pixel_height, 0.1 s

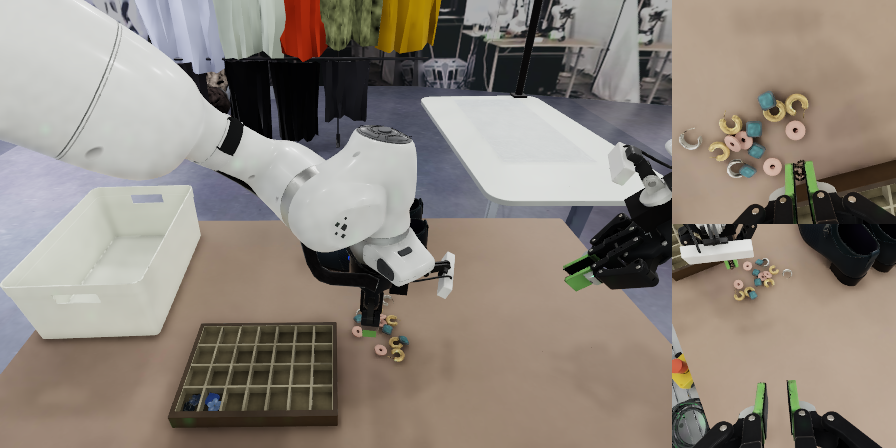R 343 370 405, -53 82 22, 38 0 92, 22. L 56 514 435, 0 100 -1, -14 -1 -99, 13. Camera 577, 0 57 82, 100 0 0

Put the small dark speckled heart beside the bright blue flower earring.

R578275207500500500499 L365328063500503500487
